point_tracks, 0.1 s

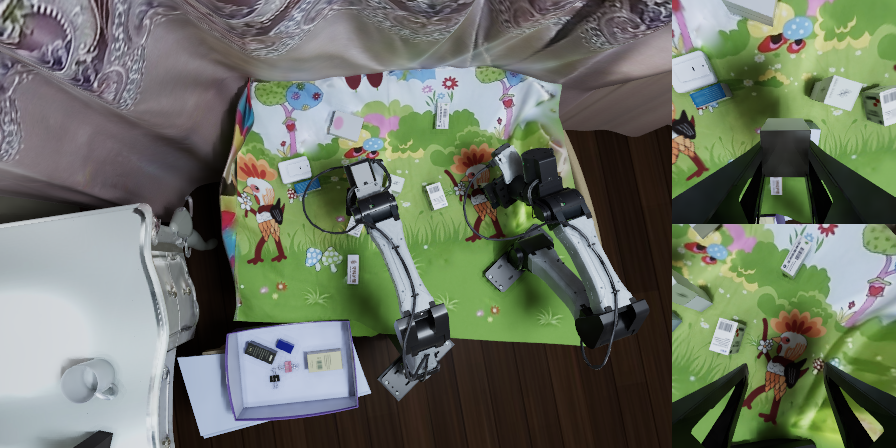R 394 -115 1167, -29 -32 90, 81 -58 6, 81. L 75 -62 1163, 0 -14 99, 100 3 0, 37. Camera 1288, 0 -8 -100
0: (526.8, 189.8, 1.058)
1: (478.9, 189.4, 1.164)
2: (511.4, 166.0, 1.169)
10: (369.6, 203.9, 1.044)
11: (377.9, 199.4, 1.163)
12: (354.6, 198.7, 1.163)

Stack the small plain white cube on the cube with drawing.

0: (526.8, 189.8, 1.058)
1: (478.8, 189.4, 1.164)
2: (511.5, 166.0, 1.169)
10: (385.7, 193.2, 1.039)
11: (393.6, 190.6, 1.157)
12: (372.9, 186.8, 1.158)
